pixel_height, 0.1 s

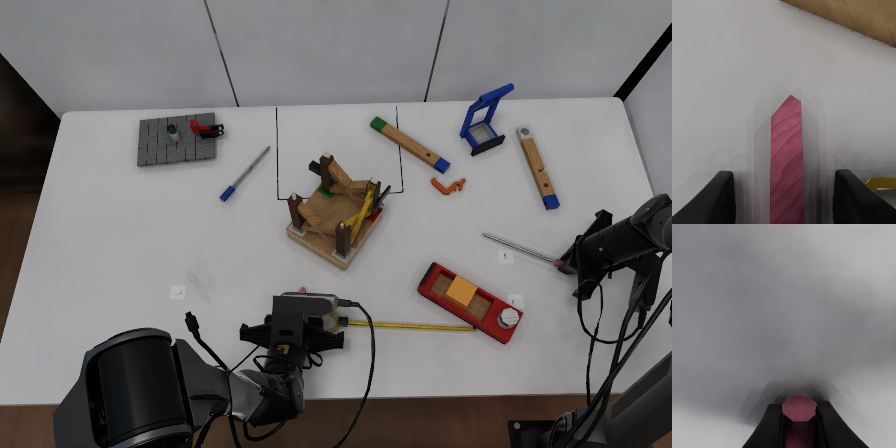R 398 847 313, -20 98 9, -43 0 -90, 13. L -82 836 225, 6 71 70, 100 0 -9, 42. Camera 861, -2 90 43, 100 2 0

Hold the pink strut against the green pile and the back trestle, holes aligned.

R568265014500500500487 L299313026500500500458
